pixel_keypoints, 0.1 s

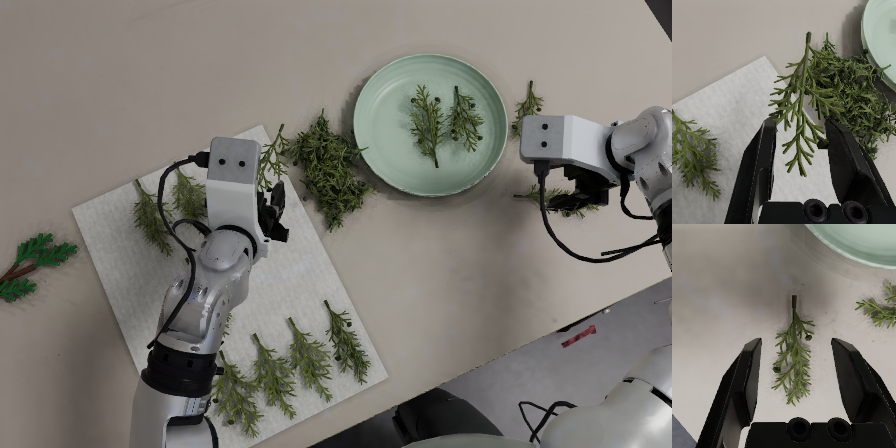R 258 -46 929, -39 23 89, 12 -95 30, 46. L -83 -46 894, 18 -55 82, 98 18 -9, 31. Camera 926, 0 -29 -96

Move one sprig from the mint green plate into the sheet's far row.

R788398501716486501719404502 L401522513423436517406436512
